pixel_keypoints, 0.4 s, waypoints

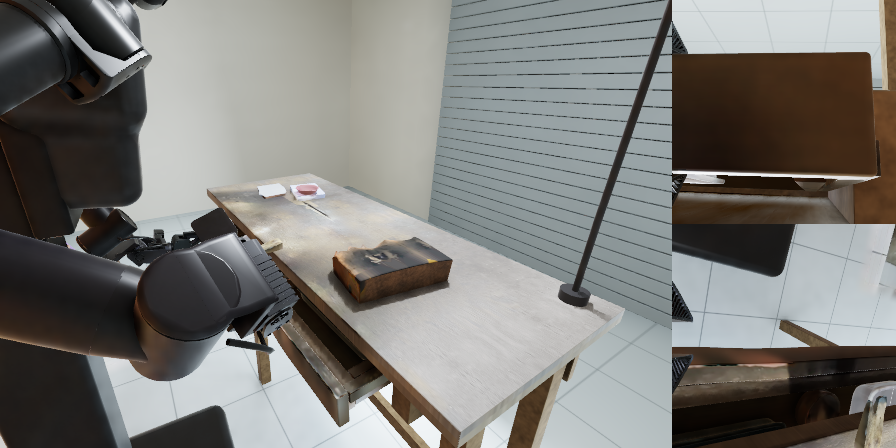R -128 164 605, -15 41 90, 80 -49 36, 21. L -350 79 1120, 82 2 57, 19 -95 -25, 74. Camera 390, 0 -93 -38

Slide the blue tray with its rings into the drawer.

R424619502416652501437631501 L365534518404520520402543512
